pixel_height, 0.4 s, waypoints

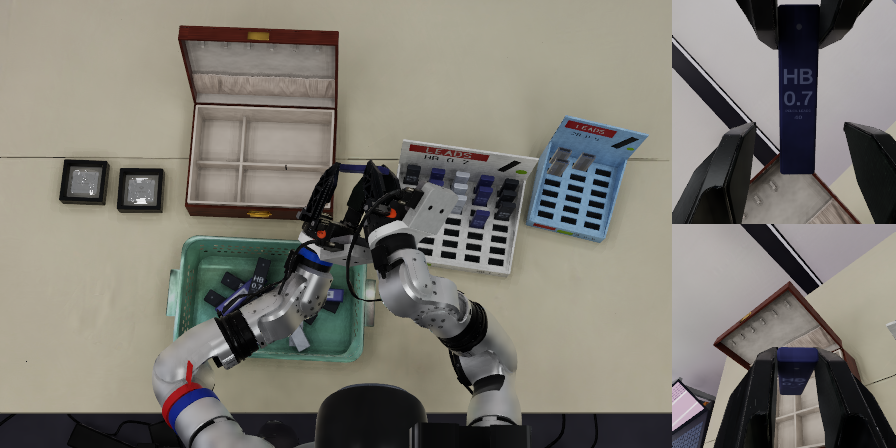R 53 1089 385, -17 21 96, 74 68 -1, 19. L 18 1129 393, 39 -39 84, 73 68 -2, 49. Camera 1367, 0 96 28, 100 0 0

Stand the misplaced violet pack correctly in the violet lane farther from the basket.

R378171278500500500487 L349175238500499500521
